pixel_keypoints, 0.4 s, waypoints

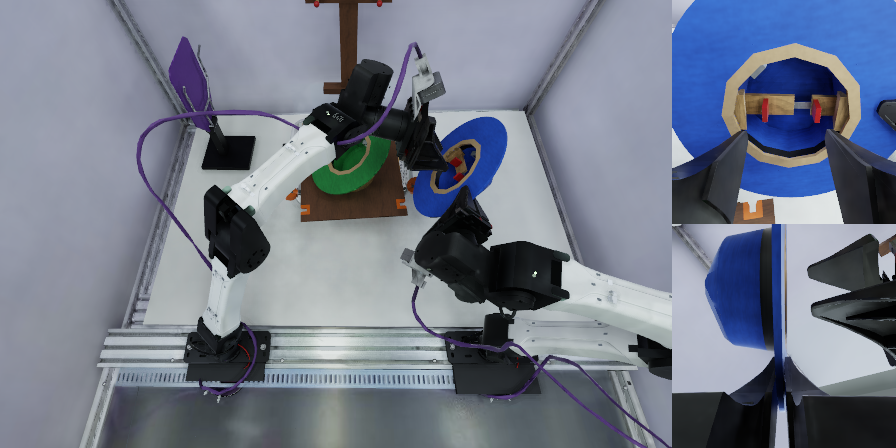R 232 -52 613, 5 -67 74, -82 -45 -36, 4. L 206 -138 664, 98 19 10, -7 71 -70, 63. Camera 842, -4 -47 -88

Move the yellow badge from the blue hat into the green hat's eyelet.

R643527499630461498623454501 L541369479603411473598372479
